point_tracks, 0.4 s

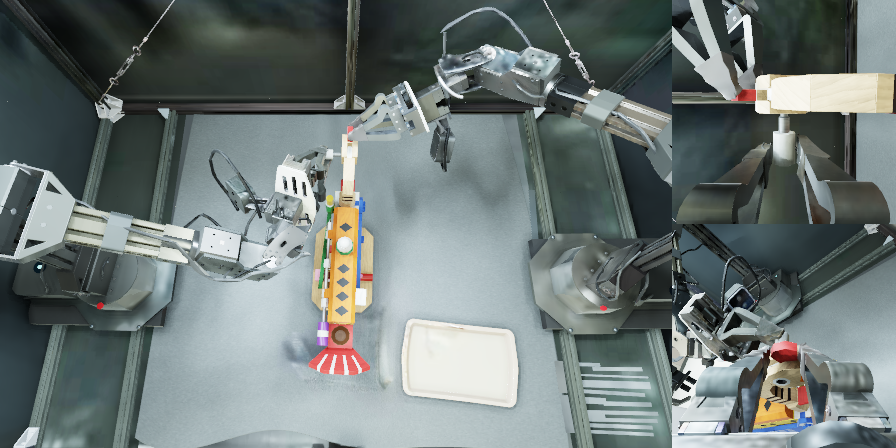R 31 -152 640, -88 40 28, 3 -53 85, 24. L -20 -114 659, 31 -79 52, 0 55 83, 15. Camera 828, 0 -32 -95
0: (423.6, 94.9, 0.607)
1: (355.0, 135.3, 0.622)
2: (354.6, 126.4, 0.659)
10: (298.2, 211.5, 0.596)
11: (324.1, 163.1, 0.673)
12: (323.6, 148.6, 0.644)

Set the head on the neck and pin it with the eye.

0: (422.9, 94.7, 0.607)
1: (354.3, 133.0, 0.631)
2: (354.1, 129.0, 0.648)
10: (305.7, 213.0, 0.595)
11: (331.4, 161.2, 0.665)
12: (331.4, 153.1, 0.649)
